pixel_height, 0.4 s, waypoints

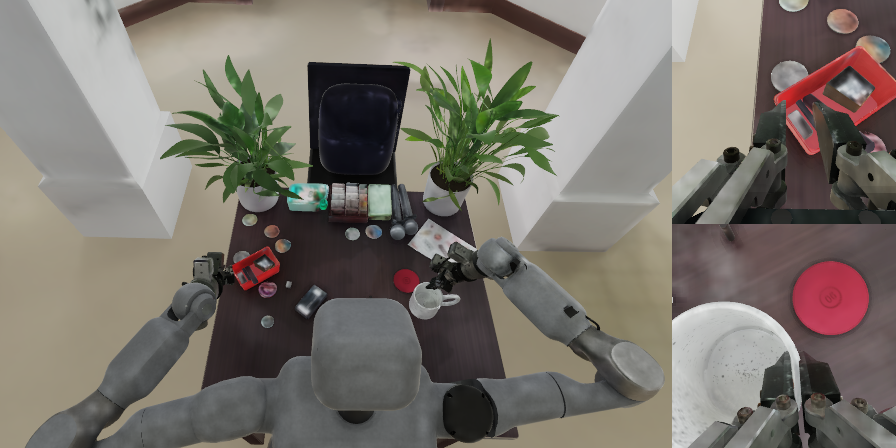R 310 1174 557, -39 91 15, 37 1 93, 7. L -310 1117 589, 1 70 71, 100 0 -1, 19. Camera 1286, 2 83 56, 100 -2 0

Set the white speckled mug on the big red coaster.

R417266105500500500493 L227267169500500500501
